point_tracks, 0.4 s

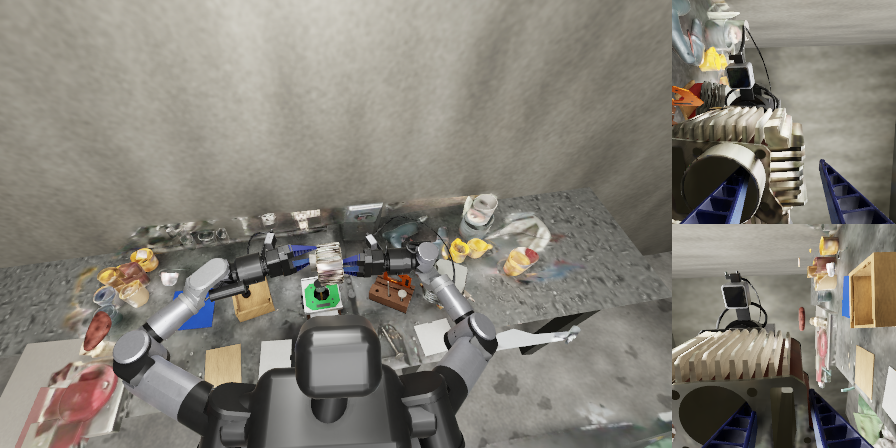R 6 137 1031, -100 1 2, 2 63 78, 39. L -67 89 965, 94 -27 20, -1 -62 -78, 56. Camera 1155, -1 -62 -78
0: (374.9, 266.0, 1.029)
1: (337.8, 261.4, 1.008)
2: (338.0, 270.8, 1.054)
10: (275.3, 264.9, 0.941)
11: (313.1, 246.2, 0.935)
12: (314.7, 259.9, 0.995)

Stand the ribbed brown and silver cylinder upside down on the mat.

0: (374.8, 266.0, 1.029)
1: (337.8, 264.6, 1.023)
2: (337.9, 267.9, 1.039)
10: (280.9, 264.3, 0.942)
11: (318.7, 245.8, 0.935)
12: (320.0, 259.5, 0.995)
